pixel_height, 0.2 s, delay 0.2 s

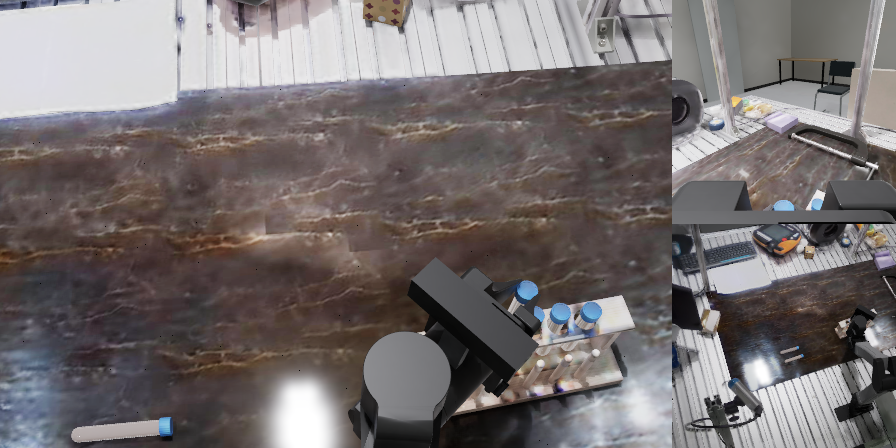R 164 620 287, 70 3 71, 71 3 -70, 15. Camera 805, 0 86 50, 100 0 0

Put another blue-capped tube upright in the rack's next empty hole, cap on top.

R512306155495499501485
